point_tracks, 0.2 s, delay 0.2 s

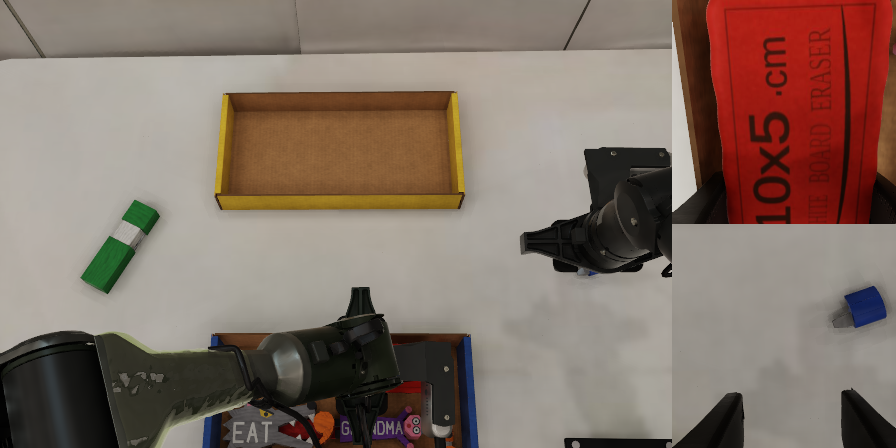R 276 35 773, 3 23 97, 100 0 -3, 40. L 31 168 803, 4 23 97, 0 97 -23, 54. Camera 857, -2 -40 -92
0: (620.7, 231.0, 0.657)
1: (554.0, 254.9, 0.774)
2: (607.3, 254.8, 0.773)
10: (362.6, 365.0, 0.687)
11: (362.7, 400.3, 0.795)
12: (362.2, 335.8, 0.812)

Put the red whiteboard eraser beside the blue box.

0: (620.8, 230.9, 0.657)
1: (554.0, 254.8, 0.774)
2: (607.4, 254.8, 0.773)
10: (362.9, 368.5, 0.705)
11: (361.5, 385.4, 0.818)
12: (361.3, 357.2, 0.826)
